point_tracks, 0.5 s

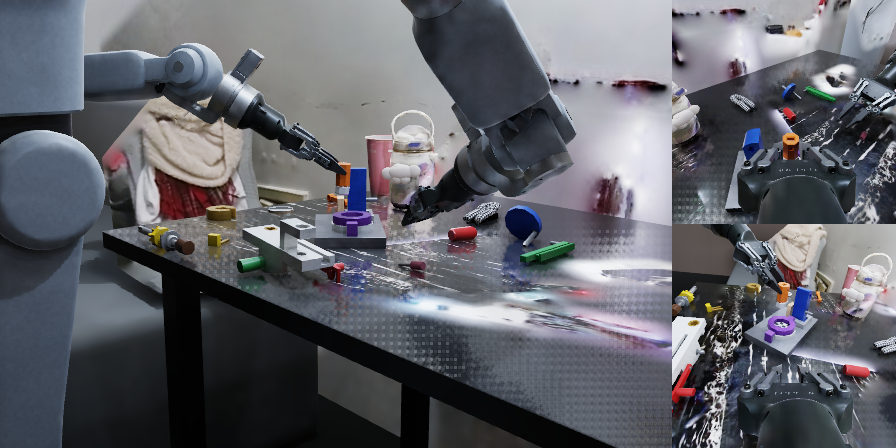R 117 -7 1147, -40 35 85, 84 -23 49, 24. L 9 -94 1265, 84 53 10, -3 23 -97, 24. Camera 304, 0 -98 -22
0: (453.0, 189.1, 1.046)
1: (400.5, 222.8, 1.136)
2: (423.0, 216.2, 1.158)
10: (281.4, 130.8, 1.253)
11: (341.1, 171.1, 1.243)
12: (341.7, 166.9, 1.286)

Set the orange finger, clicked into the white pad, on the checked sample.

0: (452.9, 188.5, 1.047)
1: (400.3, 222.2, 1.138)
2: (423.1, 215.4, 1.160)
10: (286.5, 144.2, 1.247)
11: (348.1, 181.0, 1.249)
12: (348.0, 179.1, 1.269)
